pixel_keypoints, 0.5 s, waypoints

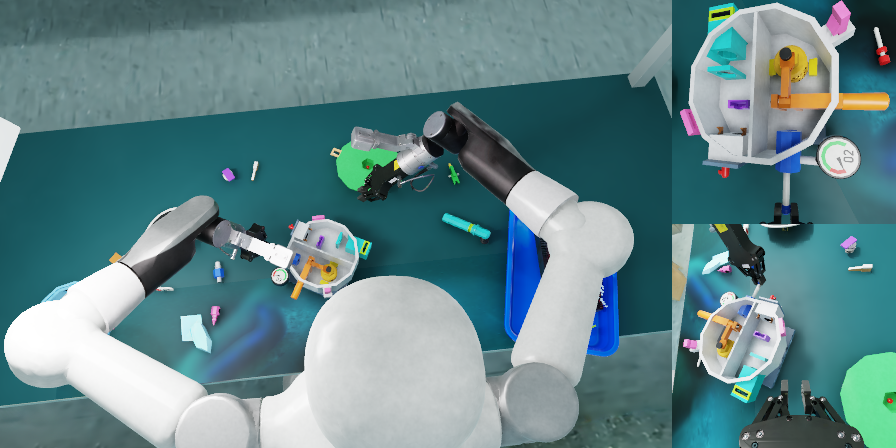R 65 -72 1183, -63 42 65, 1 -83 55, 16. L -178 54 1241, 32 19 93, -35 93 -7, 10. Camera 1260, -1 -36 -93

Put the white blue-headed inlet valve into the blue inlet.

R564416500528461501528447498 L409524498431541499434530498
